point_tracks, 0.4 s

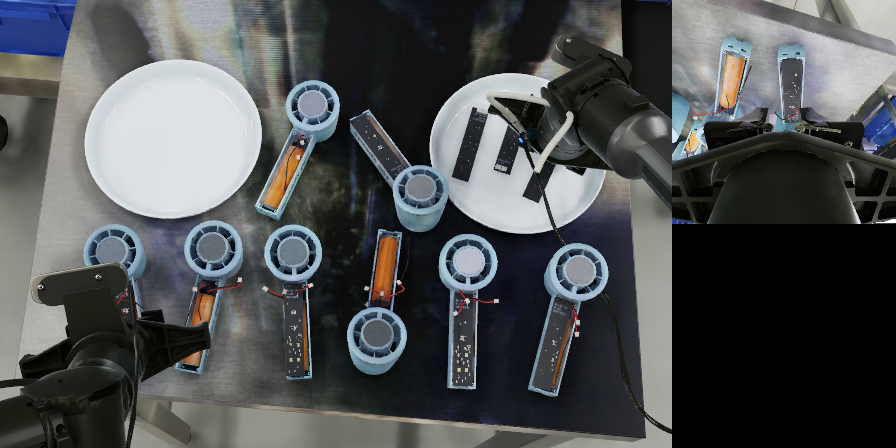R 247 -86 932, 13 10 99, -88 -44 16, 18. L -200 101 798, -10 -17 98, -98 17 -7, 30. Camera 859, 1 -35 -94
0: (570.5, 124.2, 0.814)
1: (570.4, 155.2, 0.929)
2: (539.0, 140.6, 0.935)
10: (107.2, 371.5, 0.681)
11: (103.4, 333.0, 0.797)
12: (154.7, 323.9, 0.800)

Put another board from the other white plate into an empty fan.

0: (578.4, 109.2, 0.798)
1: (576.3, 132.2, 0.914)
2: (546.7, 119.9, 0.919)
10: (108.6, 361.9, 0.674)
11: (93.2, 351.1, 0.790)
12: (167.7, 325.9, 0.797)
